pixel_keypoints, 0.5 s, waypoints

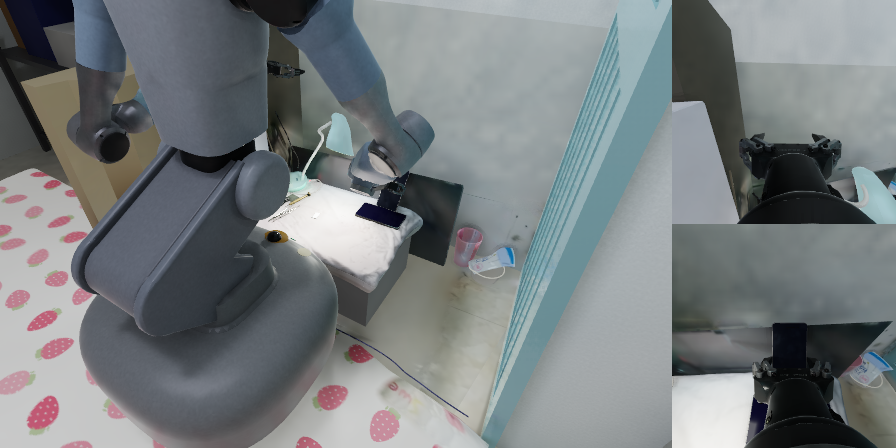R 199 -122 1389, 39 9 92, 86 32 -40, 77. L -138 -505 1277, 63 -28 73, 76 42 -50, 104. Camera 905, 1 -78 -63

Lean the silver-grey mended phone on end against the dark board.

R548440499542442502572456497
